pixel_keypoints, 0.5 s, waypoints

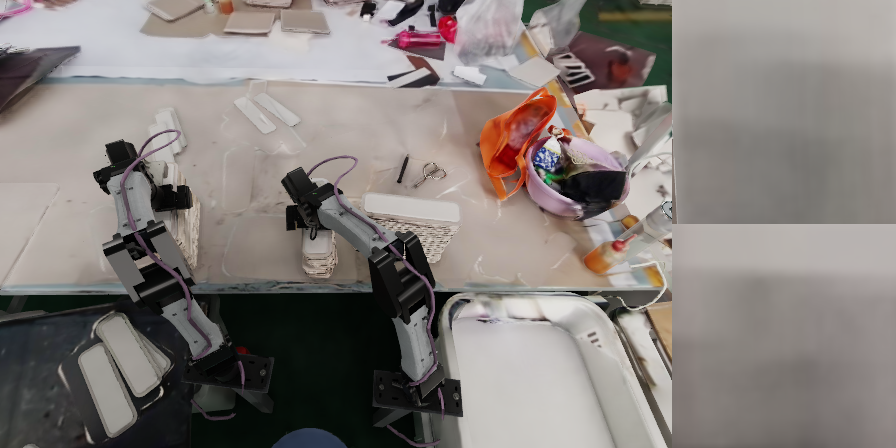R -58 -9 978, -4 12 99, 100 -5 5, 94. L -450 -51 936, -10 16 98, 98 -13 13, 93. Camera 923, 3 -55 -83

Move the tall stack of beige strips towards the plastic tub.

R479485496459495496500493497 L312456503355469503308478502
